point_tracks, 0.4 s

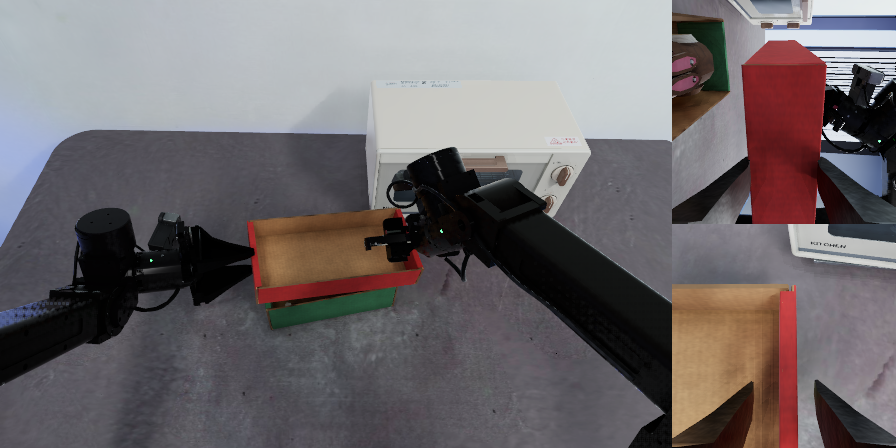R 107 30 712, -21 16 96, 97 -8 23, 35. L -126 55 664, 97 -9 21, 10 -63 -77, 40. Camera 739, 1 -62 -79
0: (439.9, 232.8, 0.596)
1: (389.2, 245.5, 0.705)
2: (423.0, 242.2, 0.718)
10: (158.2, 272.0, 0.639)
11: (246.2, 250.0, 0.641)
12: (248.0, 274.1, 0.687)

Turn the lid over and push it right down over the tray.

0: (448.6, 227.6, 0.569)
1: (394.2, 241.9, 0.678)
2: (429.9, 238.4, 0.691)
10: (157.8, 271.9, 0.639)
11: (246.4, 258.2, 0.656)
12: (247.0, 266.2, 0.672)
